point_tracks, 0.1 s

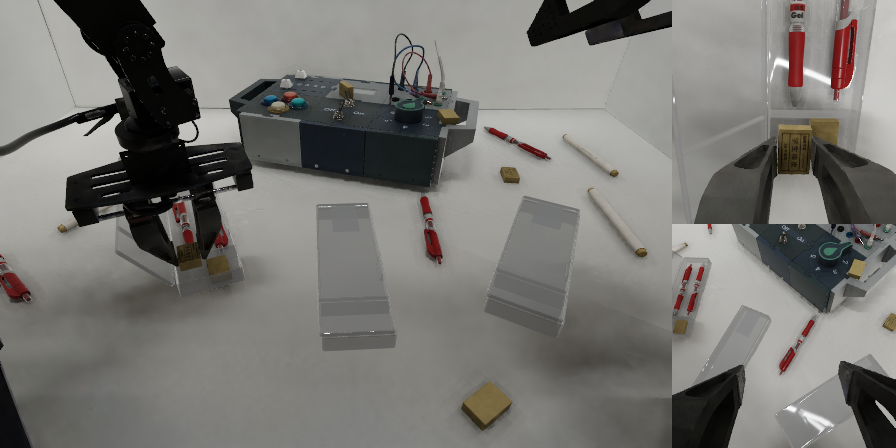R 174 -141 289, -41 21 89, 87 -22 45, 68. L -155 25 415, -4 72 69, 92 -24 31, 21. Camera 312, 0 -81 -59
0: (826.0, -141.9, 0.182)
1: (537.8, 27.7, 0.269)
2: (610.9, 28.1, 0.309)
10: (155.5, 150.0, 0.331)
11: (207.0, 243.0, 0.421)
12: (165.9, 253.4, 0.408)

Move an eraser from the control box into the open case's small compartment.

0: (826.1, -142.2, 0.182)
1: (537.7, 27.2, 0.269)
2: (610.9, 27.7, 0.309)
10: (156.9, 152.3, 0.334)
11: (196.8, 248.4, 0.419)
12: (176.9, 253.5, 0.413)
